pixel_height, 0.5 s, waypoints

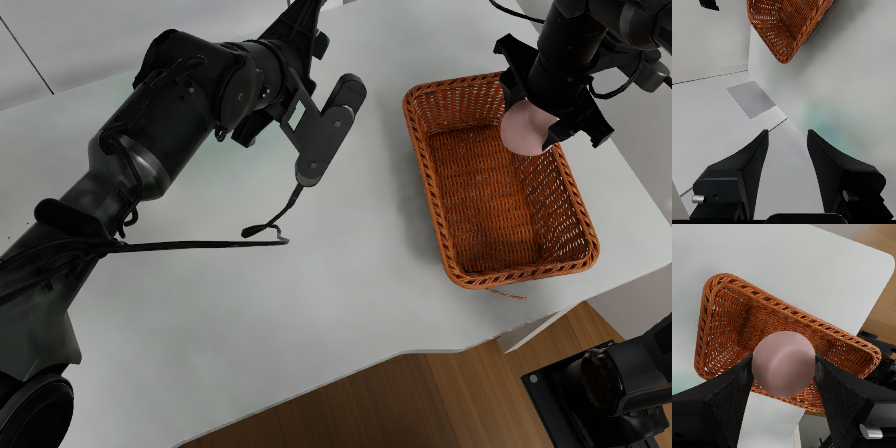R 241 612 401, 0 100 -1, 58 -1 -81, 59. L -37 516 409, 24 72 65, -48 67 -57, 50. Camera 760, 0 92 40, 100 0 0

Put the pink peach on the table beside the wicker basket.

R593121137501522500460 L302068244500500500501
